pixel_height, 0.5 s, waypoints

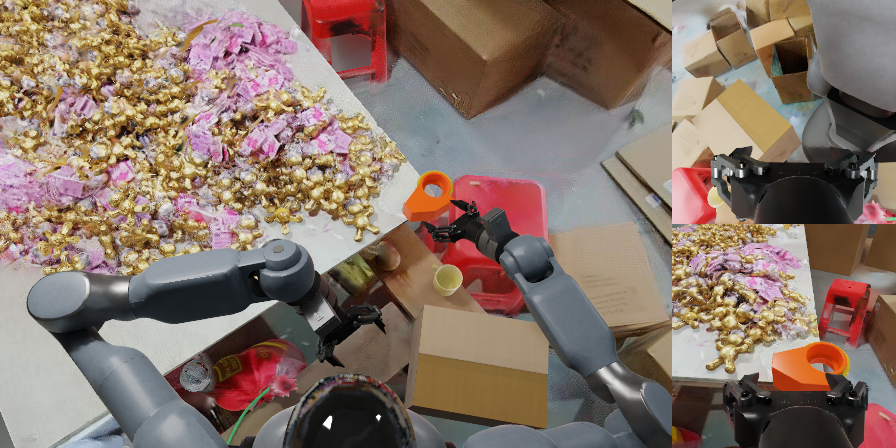R 230 1247 544, -48 62 62, 79 1 61, 90. L 41 1108 185, 46 84 -29, -78 23 -58, 103. Camera 1595, -1 92 38, 100 2 0

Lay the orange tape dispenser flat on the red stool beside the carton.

R422202313488494490501 L365350487
